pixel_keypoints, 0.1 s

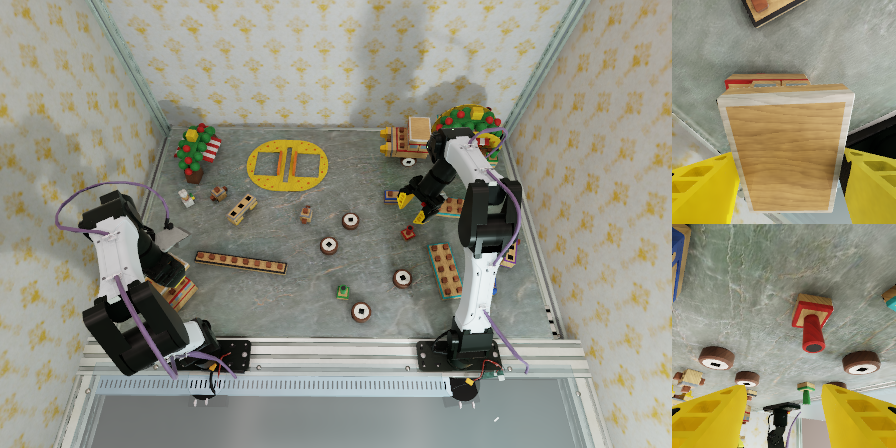R 202 -32 1010, -42 66 62, 61 71 -35, 50. L -407 116 876, 1 52 85, 87 42 -27, 63. Camera 954, 1 -49 -87

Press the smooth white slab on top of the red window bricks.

R599435500565470500582496500 L299550492330588501317574488
